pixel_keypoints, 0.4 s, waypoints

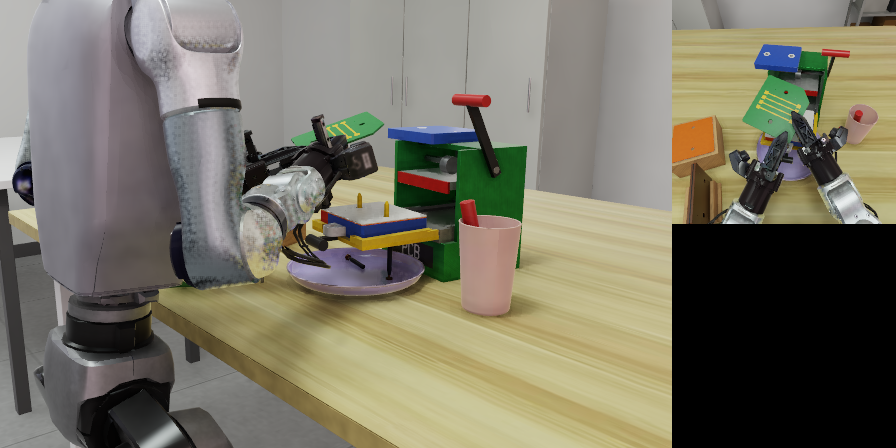R 8 -110 883, 36 -48 80, -28 -87 -40, 3. L -36 -94 879, 93 -35 12, 28 87 41, 3. Camera 291, 0 -97 -22

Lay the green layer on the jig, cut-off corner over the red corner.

R472434500509386499505368501 L380445499471420503461376494
